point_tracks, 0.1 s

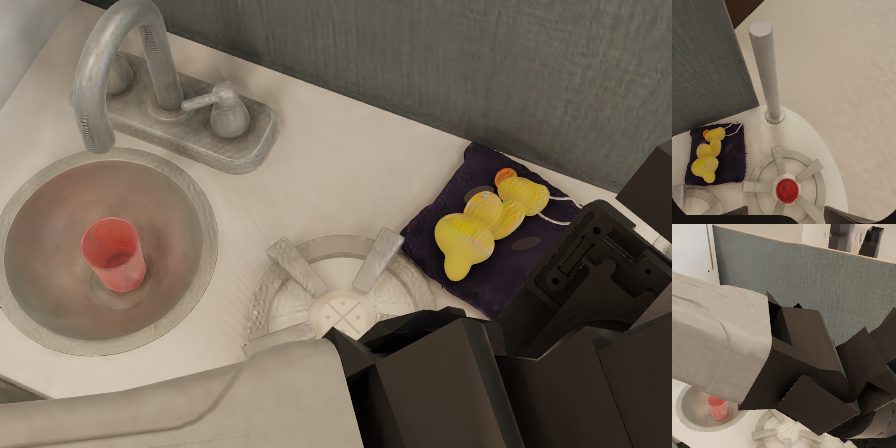R 140 84 515, 51 -18 84, 71 64 -29, 66. Camera 655, 0 -43 -90
0: (528.1, 480.5, 0.414)
1: (544.5, 331.4, 0.528)
2: (676.6, 446.9, 0.503)

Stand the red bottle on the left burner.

0: (528.5, 480.4, 0.416)
1: (545.3, 331.9, 0.530)
2: (677.2, 447.2, 0.505)
